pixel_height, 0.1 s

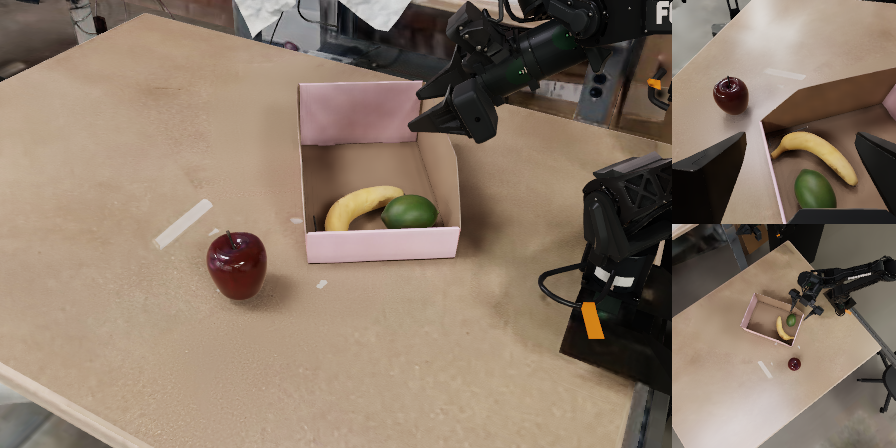R 110 387 705, -81 56 17, 21 1 98, 76. Camera 607, 1 63 78, 100 -2 0

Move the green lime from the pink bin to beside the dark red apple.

R422118202494491484498
